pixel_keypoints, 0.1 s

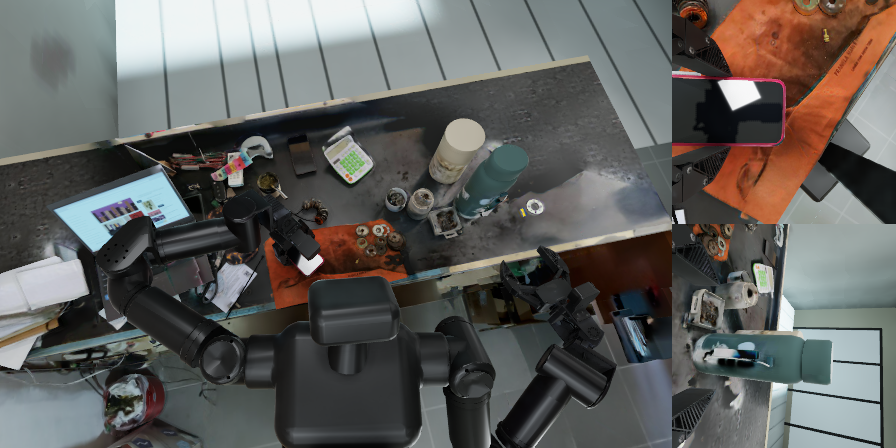R 467 69 1004, -35 -76 55, 93 -34 12, 103. L -109 88 1175, 17 47 87, -70 68 -23, 76. Camera 1186, -1 -32 -95

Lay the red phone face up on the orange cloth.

L455517500459553504471534496
